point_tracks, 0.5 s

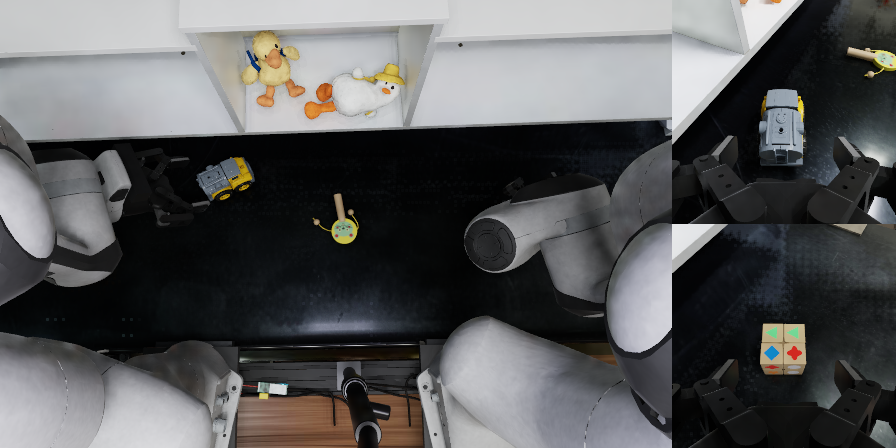R 377 -20 875, 56 -14 82, 50 84 -19, 85. L -260 -75 888, 66 -18 73, 46 86 -20, 85. Camera 931, -1 -22 -97
0: (528.1, 222.0, 0.777)
1: (527.0, 188.7, 0.885)
2: (560.8, 237.4, 0.864)
10: (131.7, 192.2, 0.801)
11: (206.4, 207.7, 0.878)
12: (183.3, 159.5, 0.899)

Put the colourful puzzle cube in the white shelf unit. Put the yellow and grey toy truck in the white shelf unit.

0: (526.7, 222.2, 0.781)
1: (525.8, 188.9, 0.889)
2: (559.3, 237.4, 0.869)
10: (131.6, 193.2, 0.803)
11: (206.3, 208.0, 0.880)
12: (183.0, 159.9, 0.900)
